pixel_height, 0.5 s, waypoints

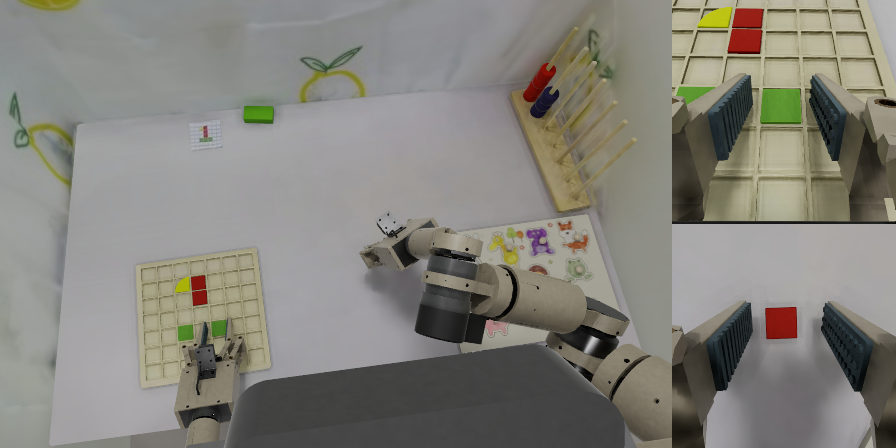R 81 858 252, -19 94 28, 83 0 57, 43. L -204 881 106, -12 66 74, 99 0 16, 36. Camera 904, 0 95 32, 100 0 0

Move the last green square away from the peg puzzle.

R411249059500559500502 L217329023500500500501
